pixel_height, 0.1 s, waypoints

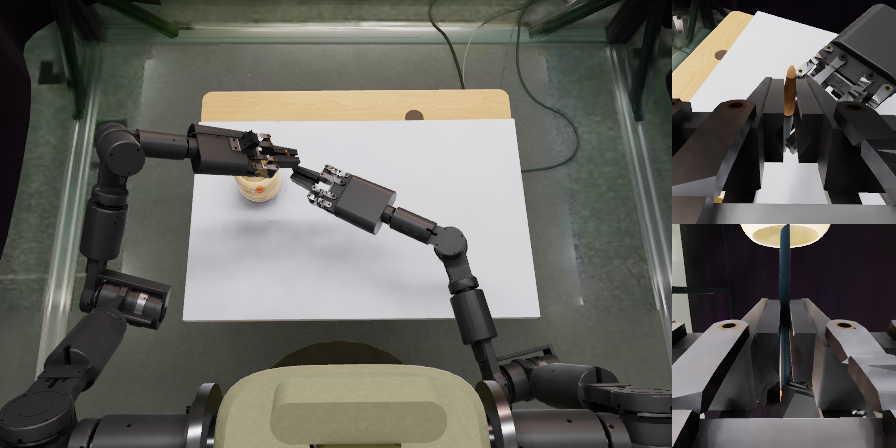R -65 1110 475, -86 18 48, -48 0 -88, 6. L -83 1045 486, 83 54 16, 27 -13 -96, 6. Camera 1290, 1 95 32, 100 -1 0

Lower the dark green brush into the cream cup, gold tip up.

R303177183500500500548 L288156245500500501494
